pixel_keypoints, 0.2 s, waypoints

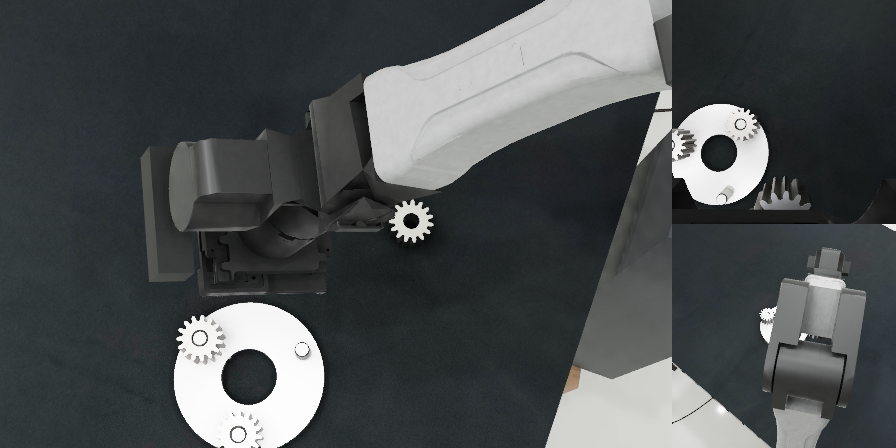R -46 24 835, -41 28 87, -12 -96 26, 47. Camera 916, 0 -25 -97

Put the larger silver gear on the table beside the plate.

R512469556457570553452481548
